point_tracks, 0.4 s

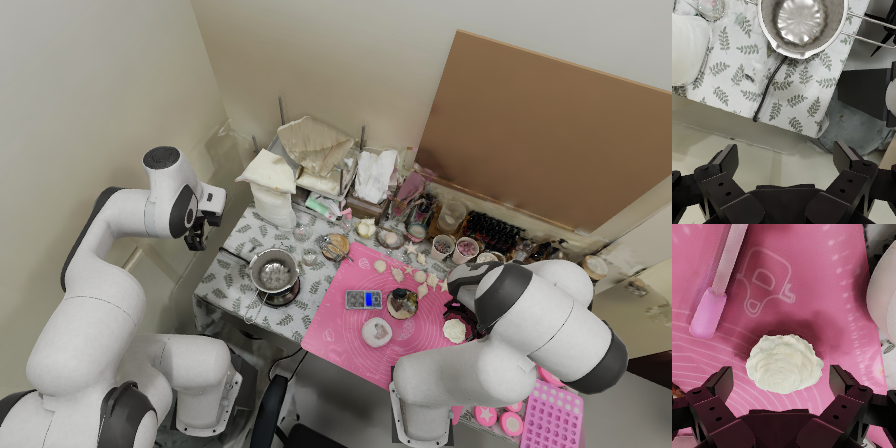R 375 320 1209, -29 63 72, 65 68 -33, 85. L -349 22 1047, -3 47 88, -7 88 -47, 85. Camera 1244, 2 -46 -89
0: (478.5, 309.0, 1.123)
1: (444.5, 314.5, 1.227)
2: (470.0, 340.6, 1.192)
10: (192.7, 210.0, 0.941)
11: (201.3, 250.1, 1.022)
12: (210.0, 215.2, 1.071)

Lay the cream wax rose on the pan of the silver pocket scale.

0: (476.1, 311.5, 1.133)
1: (442.7, 317.2, 1.236)
2: (468.3, 343.0, 1.200)
